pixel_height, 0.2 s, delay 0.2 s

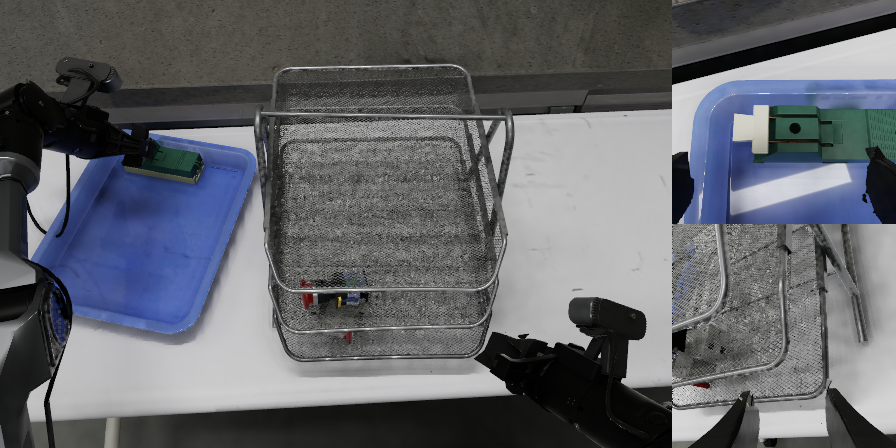R 185 612 270, -42 58 70, 83 55 5, 36. L -313 646 599, 16 81 56, 97 -1 -26, 87. Camera 735, 0 82 58, 100 0 0

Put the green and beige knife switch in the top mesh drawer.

R506343132507495497499 L107129112508498501501
